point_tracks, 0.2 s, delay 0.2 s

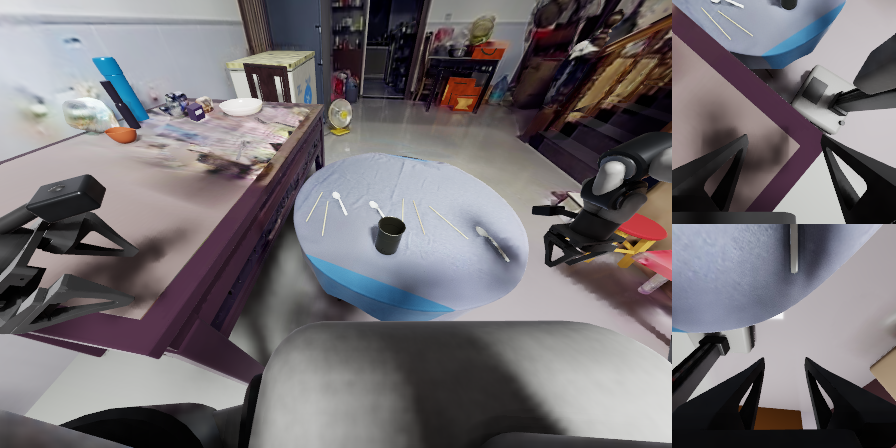R 539 89 473, 2 81 58, 99 -8 7, 48. L -299 70 278, 42 42 80, 54 60 -59, 89. Base. Camera 531, 0 -70 -71
0: (598.1, 220.0, 0.403)
1: (547.3, 262.5, 0.471)
2: (573.2, 259.9, 0.476)
10: (-44.0, 245.1, 0.181)
11: (119.5, 306.2, 0.245)
12: (127.7, 247.4, 0.310)
base: (0.000, 0.000, 0.000)

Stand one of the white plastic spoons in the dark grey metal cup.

0: (597.9, 220.0, 0.403)
1: (546.9, 262.5, 0.471)
2: (573.4, 259.9, 0.476)
10: (-44.0, 245.3, 0.181)
11: (119.6, 306.2, 0.245)
12: (127.6, 247.5, 0.310)
base: (0.020, -0.003, 0.020)
